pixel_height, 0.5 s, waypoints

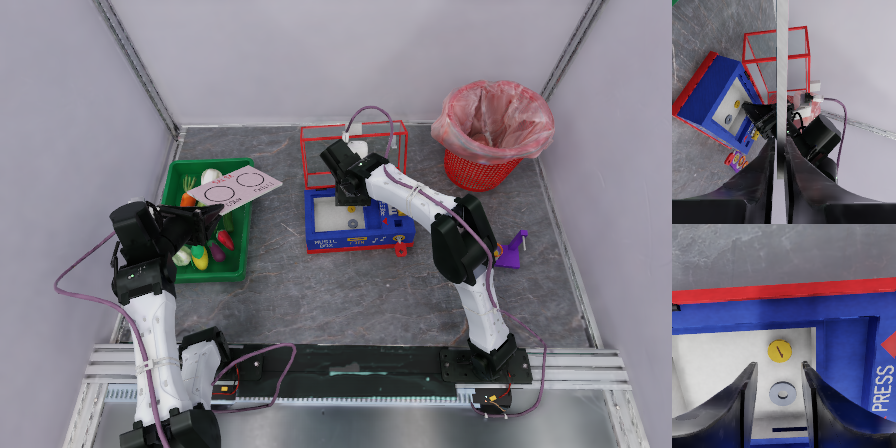R 19 859 555, -2 86 51, 100 1 2, 32. L -267 680 425, 23 42 88, 11 -91 40, 6. Camera 949, -2 87 49, 100 3 0

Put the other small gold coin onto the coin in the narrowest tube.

R352200085502502500499 L217209269500500500494
